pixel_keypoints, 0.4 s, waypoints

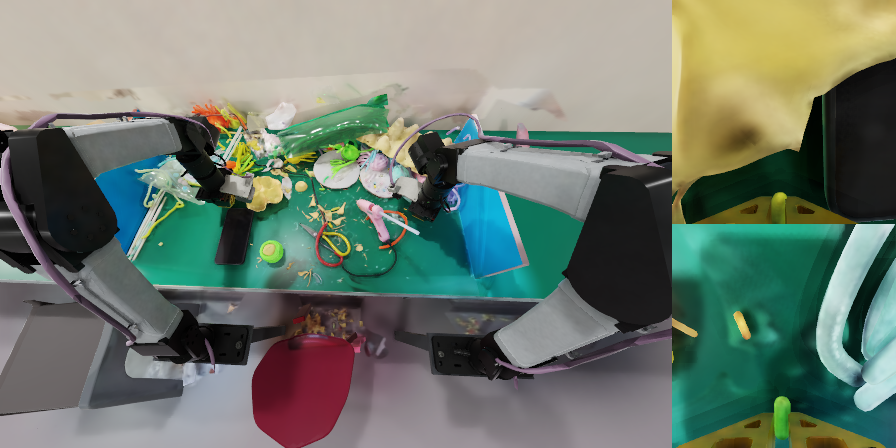R 243 -35 598, 15 31 94, 54 -82 18, 5. L -312 -67 623, 2 46 89, -9 89 -45, 4. Camera 550, -2 -42 -91

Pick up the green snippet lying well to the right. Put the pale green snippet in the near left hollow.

R599443460584475473587468469 L368418467390462479392456472
